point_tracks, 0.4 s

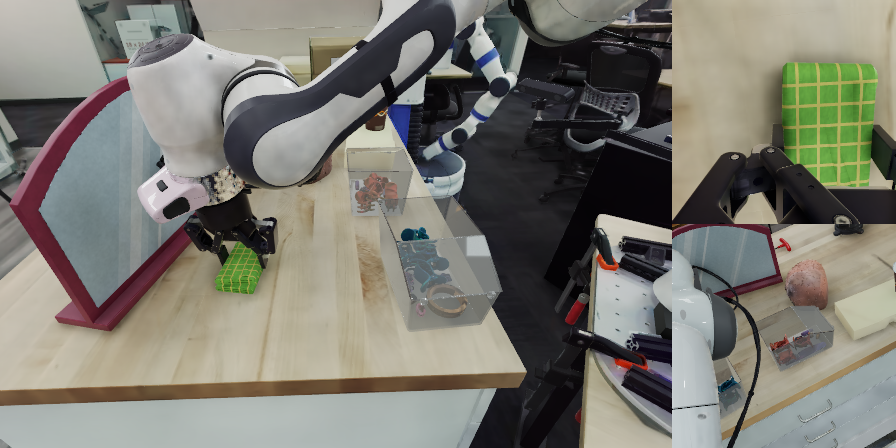R -157 64 575, 5 69 72, 99 3 -10, 64. Camera 393, -1 -83 -56
0: (225.0, 210.7, 0.488)
1: (221.7, 259.7, 0.579)
2: (268.7, 261.9, 0.571)

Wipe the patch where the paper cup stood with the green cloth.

0: (232.1, 201.5, 0.509)
1: (238.5, 250.8, 0.598)
2: (262.2, 251.8, 0.594)
